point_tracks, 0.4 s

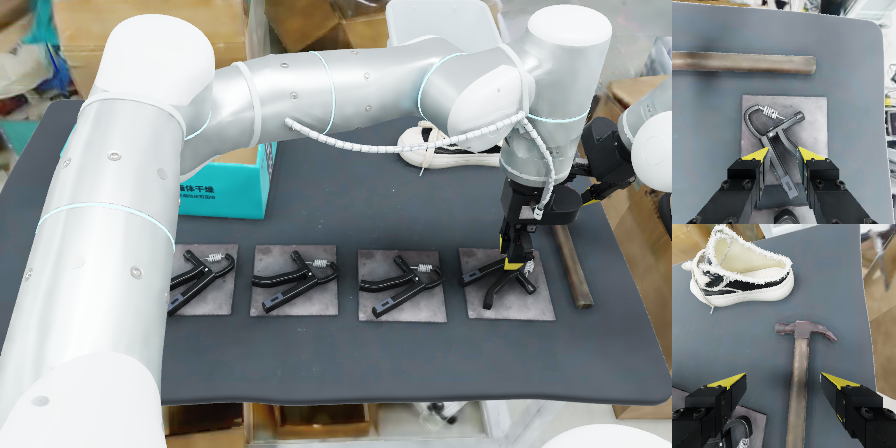R 422 -48 1054, -30 42 86, 95 8 29, 85. L 295 57 977, 3 72 70, -1 70 -72, 33. Camera 849, 2 -63 -77
0: (609.7, 165.2, 0.951)
1: (539.4, 195.1, 1.039)
2: (586.9, 200.5, 1.070)
10: (522.0, 205.4, 0.893)
11: (511.2, 268.8, 0.958)
12: (504.9, 245.8, 0.996)

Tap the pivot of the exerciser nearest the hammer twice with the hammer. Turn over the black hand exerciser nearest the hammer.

0: (610.1, 178.6, 0.961)
1: (539.7, 203.4, 1.052)
2: (587.7, 214.4, 1.078)
10: (521.8, 205.5, 0.894)
11: (511.1, 268.7, 0.958)
12: (504.8, 246.1, 0.996)
